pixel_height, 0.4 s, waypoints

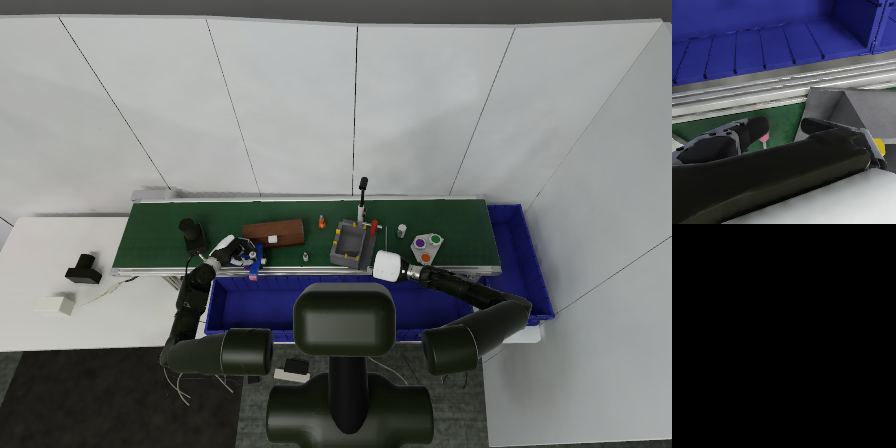R 131 1202 520, -10 90 43, -99 -15 8, 28, tips -5 123 171, -8 170 177, -15 118 112, -34 121 109, -54 124 107. L -312 1172 559, 81 58 -6, 1 10 100, 22, tips 5 131 166, 8 174 170, 20 125 109, 38 127 108, 58 129 106. Camera 1270, -2 86 51, 100 2 0

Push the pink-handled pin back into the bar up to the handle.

R381269068500500500506i500500500l500500500 L255259082498500501478t500500500i500500500
